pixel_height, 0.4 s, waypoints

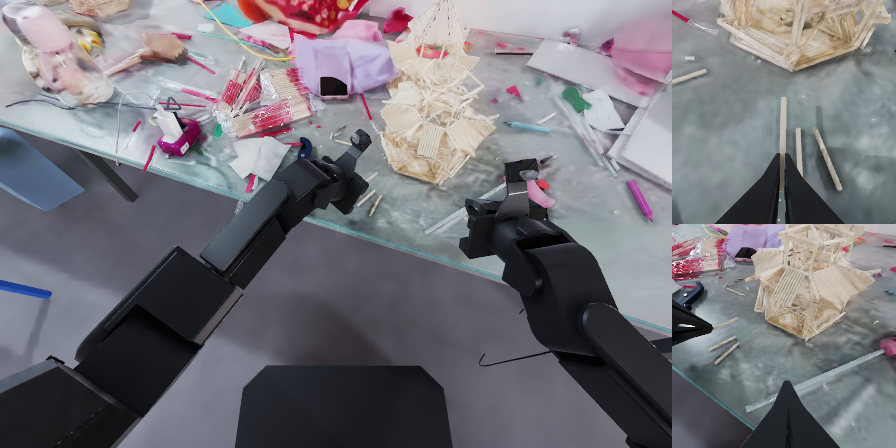R 216 399 267, -16 49 86, 98 0 18, 0. L 46 494 378, 53 69 50, 69 -1 -72, 3. Base. Camera 538, 0 87 50, 100 0 0

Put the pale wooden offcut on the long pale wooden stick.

R470205139500500500500 L357191034500498499497 B500500500
